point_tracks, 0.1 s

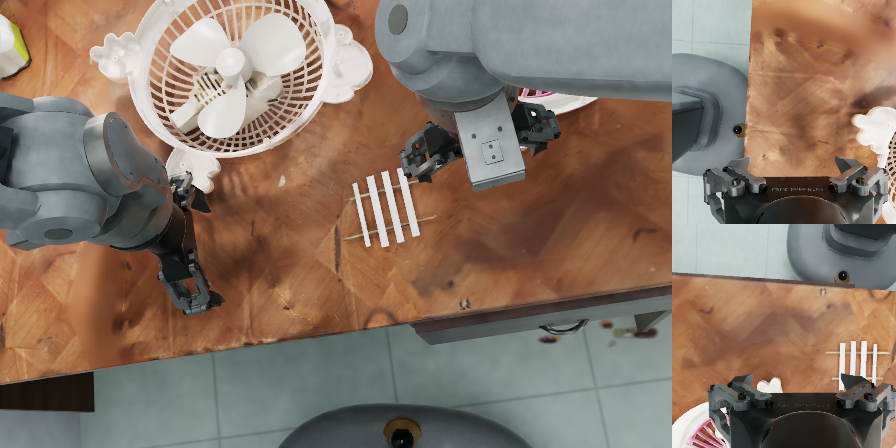R 149 -57 772, 23 25 94, -95 25 16, 101. L -131 35 817, 23 25 94, -19 -93 30, 101. Camera 868, -23 -25 -94
0: (475.5, 124.6, 0.659)
1: (541.1, 152.8, 0.762)
2: (424.1, 183.9, 0.782)
10: (165.6, 229.7, 0.704)
11: (206.7, 204.8, 0.835)
12: (223.1, 310.9, 0.799)

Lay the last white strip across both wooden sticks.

done
